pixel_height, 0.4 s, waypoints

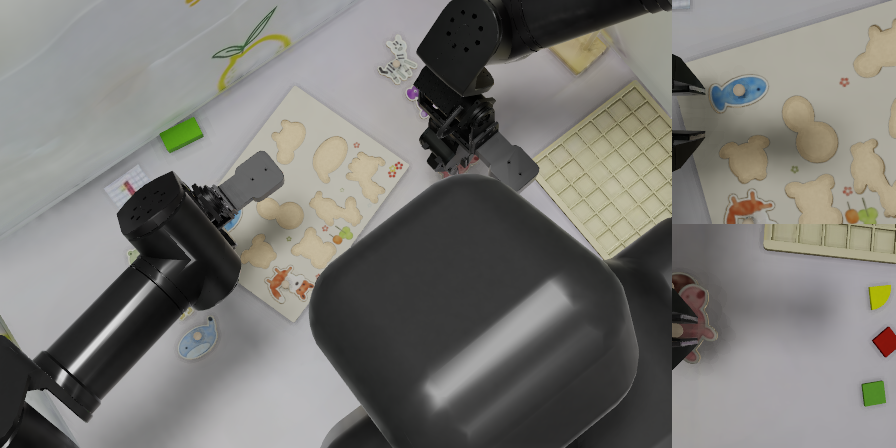R 172 1178 277, 13 98 -15, -76 0 -65, 11. L -171 1170 163, 4 100 4, 61 1 -79, 27. Camera 1236, 0 99 16, 100 0 0

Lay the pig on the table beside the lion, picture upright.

R475168048500464500489 L220226063497466503501
